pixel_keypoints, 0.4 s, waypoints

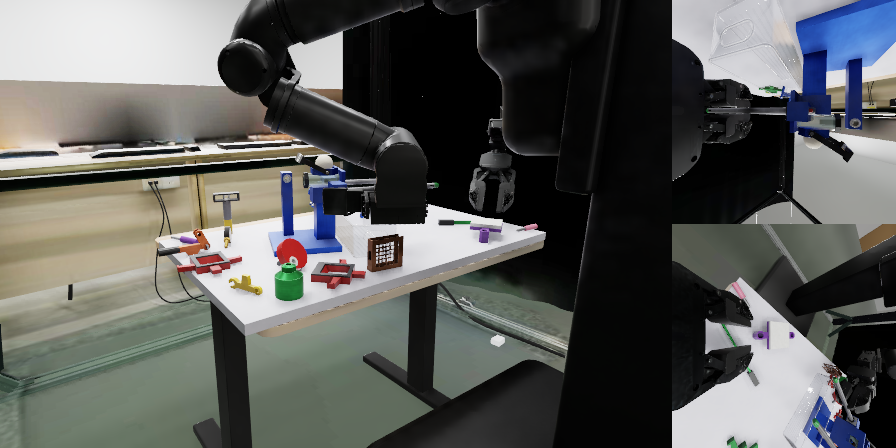R 402 -43 1143, -27 86 -44, -92 -10 38, 35. L 109 -77 960, 4 -21 98, -2 -98 -21, 12. Camera 313, 0 -96 -26

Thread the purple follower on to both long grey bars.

R657433489664491487639488490 L553460500549441501549454499
